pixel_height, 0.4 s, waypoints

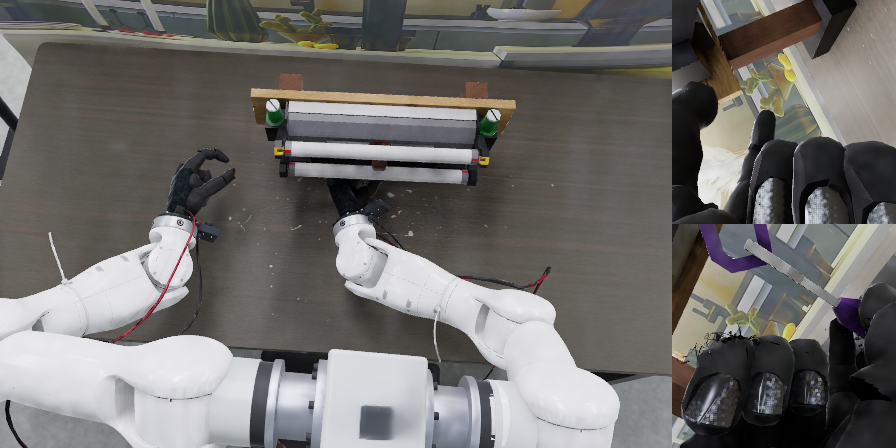R 96 1182 561, 71 25 66, 68 0 -73, 13, tips 12 -144 199, 9 -161 190, 2 -128 109, 15 -127 98, 24 -125 89. L -191 1071 501, 88 -9 47, -39 42 82, 34, tips -18 137 193, -9 175 188, -18 123 105, -6 123 92, 0 126 80. Camera 1253, 1 94 34, 100 -1 0

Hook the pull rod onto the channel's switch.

R373168060500500500487t500500500i500500500r500500500 L229168182500500500502t501500500i500499500r500500500
